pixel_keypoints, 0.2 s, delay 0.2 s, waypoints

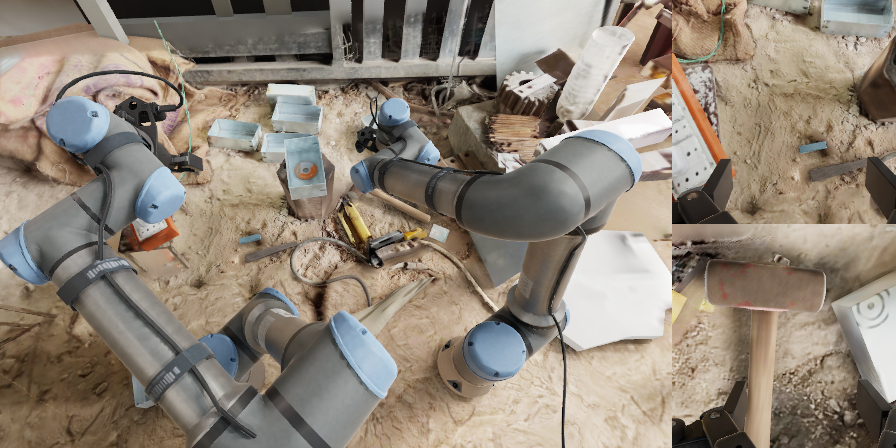R 158 -162 1151, 4 38 92, 47 -82 32, 75. L -355 -115 779, -1 7 100, 100 -8 2, 88. Camera 1004, -3 -52 -85

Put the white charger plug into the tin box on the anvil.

R555394493544444493557406495
